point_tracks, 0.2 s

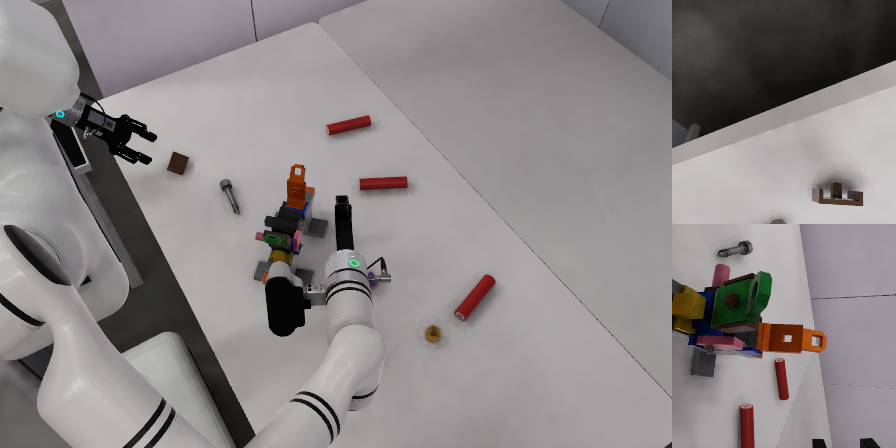R 9 -21 907, -3 -56 83, -1 -83 -56, 28. L -376 -152 1166, 75 38 55, -1 -82 58, 54. Camera 935, 0 -57 -82
0: (345.3, 257.3, 0.808)
1: (341.8, 223.1, 0.921)
2: (341.6, 197.1, 0.894)
10: (87.9, 118.9, 1.101)
11: (150.1, 134.0, 1.188)
12: (143.6, 161.6, 1.145)

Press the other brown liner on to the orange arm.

0: (345.2, 257.2, 0.808)
1: (341.8, 222.9, 0.921)
2: (341.6, 197.2, 0.894)
10: (89.9, 117.6, 1.103)
11: (152.1, 132.5, 1.189)
12: (145.5, 160.2, 1.147)
